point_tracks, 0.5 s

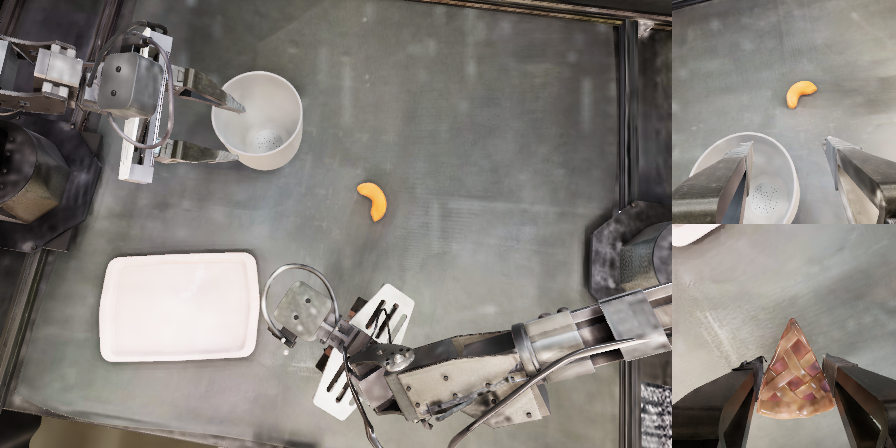R 11 141 618, -26 3 97, 55 -82 17, 38. L -117 -105 541, 84 16 51, -15 99 -6, 47. Camera 698, 0 -24 -97
0: (375.8, 355.3, 0.502)
1: (331.9, 352.4, 0.613)
2: (356.4, 314.3, 0.623)
10: (118.4, 100.2, 0.479)
11: (227.5, 160.5, 0.539)
12: (237.4, 102.8, 0.543)

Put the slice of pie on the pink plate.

0: (318.7, 340.5, 0.500)
1: (280.7, 342.1, 0.607)
2: (299.5, 306.0, 0.618)
10: (152.4, 99.5, 0.472)
11: (249.7, 165.0, 0.546)
12: (263.9, 109.5, 0.547)
